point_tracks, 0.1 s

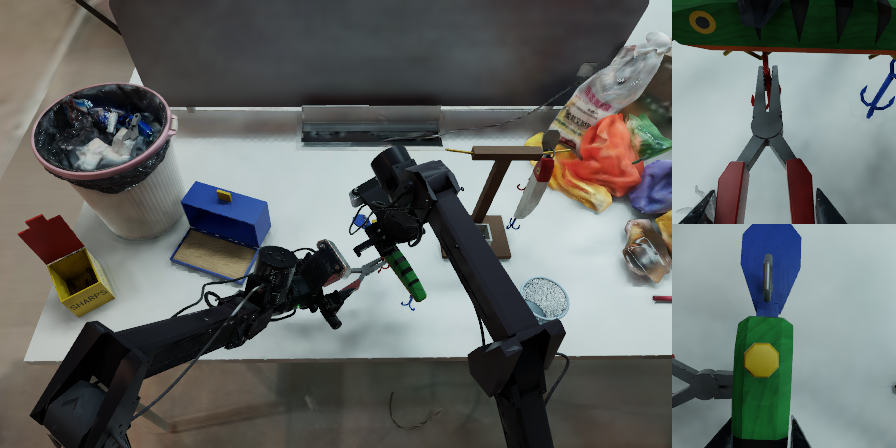R 96 37 847, -12 37 92, 85 -44 29, 24. L 12 108 861, 73 -10 67, 54 70 -47, 46. Camera 867, 1 -57 -82
0: (404.2, 218.9, 0.736)
1: (377.8, 249.0, 0.840)
2: (397.1, 238.3, 0.853)
10: (291.9, 294.1, 0.780)
11: (352.1, 294.4, 0.845)
12: (333.0, 267.9, 0.877)

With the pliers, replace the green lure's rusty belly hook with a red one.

0: (404.7, 219.9, 0.736)
1: (383.7, 247.5, 0.844)
2: (392.4, 242.6, 0.849)
10: (291.4, 294.7, 0.784)
11: (345.0, 285.8, 0.859)
12: (338.9, 277.2, 0.870)
